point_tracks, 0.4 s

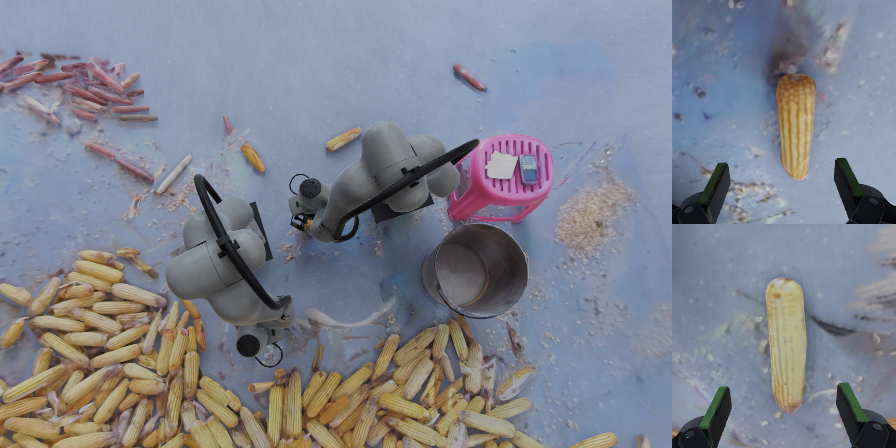R -272 380 1530, -5 6 100, 83 56 0, 86. L -74 -44 1603, 2 20 98, -89 -45 11, 86. Camera 1672, 0 -19 -98
0: (259.2, 331.2, 1.410)
1: (252.1, 317.0, 1.530)
2: (275.4, 332.7, 1.530)
10: (315.1, 205.4, 1.485)
11: (305.3, 207.0, 1.609)
12: (329.0, 218.9, 1.597)

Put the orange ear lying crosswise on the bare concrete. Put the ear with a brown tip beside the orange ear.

0: (259.4, 331.7, 1.409)
1: (252.4, 317.5, 1.529)
2: (275.7, 333.3, 1.529)
10: (313.2, 201.9, 1.494)
11: (303.2, 203.3, 1.617)
12: (326.6, 215.5, 1.607)
